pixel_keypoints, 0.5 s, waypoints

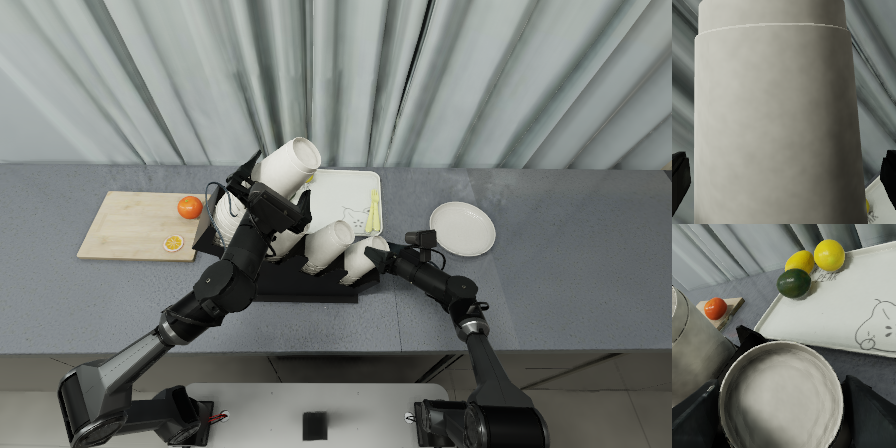R 101 59 832, -68 -38 62, 70 -9 71, 63. L -97 -82 620, 26 -80 54, 71 53 46, 103. Camera 883, 3 -56 -83

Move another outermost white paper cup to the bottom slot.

R578578516527547520545540510 L417511485472459484415393484
